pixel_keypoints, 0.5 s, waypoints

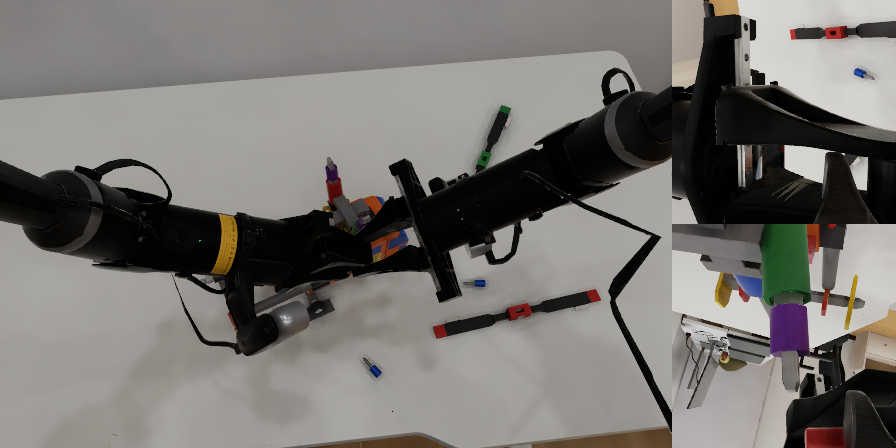R 28 33 612, -84 39 37, 31 91 -27, 23. L 12 37 605, 84 14 52, -53 40 75, 35. Camera 718, 0 -51 -86

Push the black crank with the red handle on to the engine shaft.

R634477499521527494531572499 L402535502504560484518546520
